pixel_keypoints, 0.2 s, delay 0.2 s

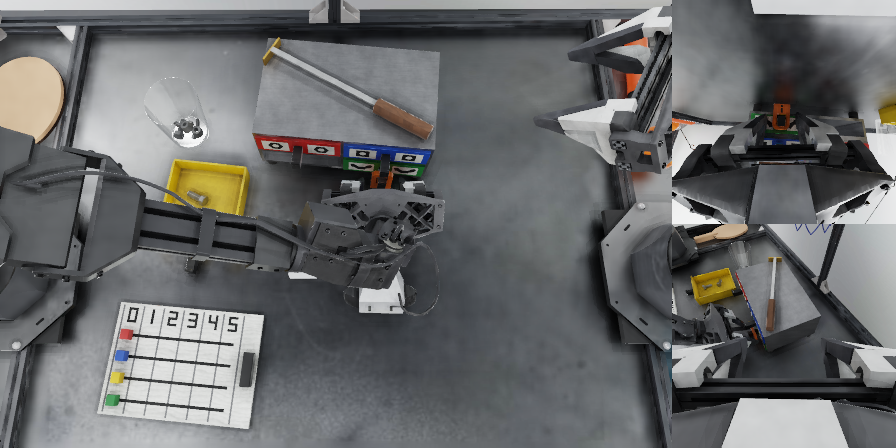R 224 -135 480, -68 -20 71, 50 -83 24, 76. L 65 -55 698, 8 -45 89, -100 -1 9, 48. Camera 688, -1 -29 -96

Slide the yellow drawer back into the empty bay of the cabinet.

R866296500708349502743244499 L542525472517464477569465477
